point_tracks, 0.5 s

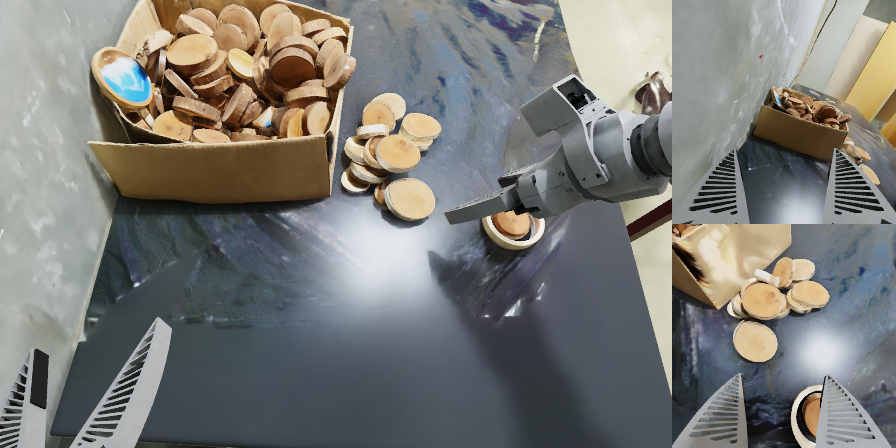R 210 -37 610, -34 14 93, 80 -47 37, 103. L -217 112 381, -6 -70 71, 95 -25 -17, 119. Camera 592, 6 -43 -90
0: (546.9, 178.8, 0.498)
1: (450.4, 218.1, 0.588)
2: (507.7, 180.5, 0.632)
10: (38.4, 502.6, 0.295)
11: (164.8, 331.4, 0.369)
12: (33.3, 362.5, 0.392)

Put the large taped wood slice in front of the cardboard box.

0: (512.0, 190.3, 0.510)
1: (412.9, 214.9, 0.589)
2: (469.3, 178.4, 0.641)
10: (38.4, 502.6, 0.295)
11: (164.5, 331.5, 0.369)
12: (33.5, 362.4, 0.392)
